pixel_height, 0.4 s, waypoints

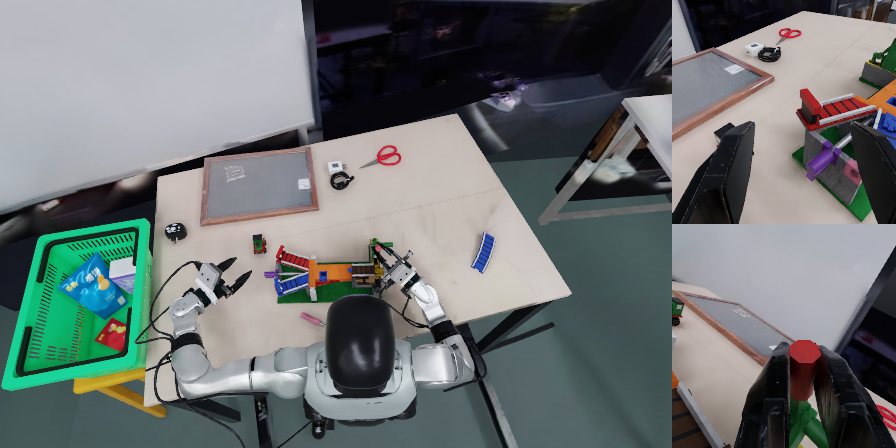R 89 940 481, -69 -21 69, 70 -44 57, 15. L -267 920 420, 65 18 74, 75 -1 -66, 53. Camera 1095, -2 86 51, 100 2 0

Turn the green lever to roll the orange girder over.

R378248155498500500515 L241267175500500500500
